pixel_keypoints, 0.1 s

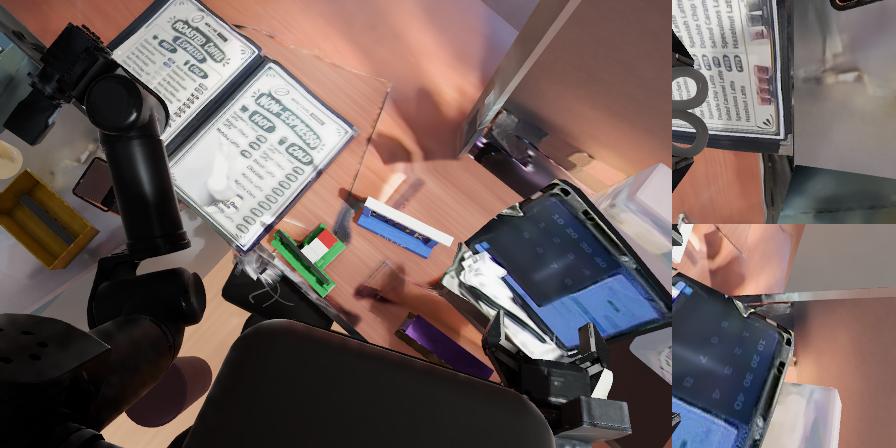R 268 111 630, 13 -87 47, 99 13 -3, 107. L -403 -252 817, -26 -21 94, -72 -61 -33, 64. Camera 853, 0 -20 -98

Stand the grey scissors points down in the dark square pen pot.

L251298492244266483274323487
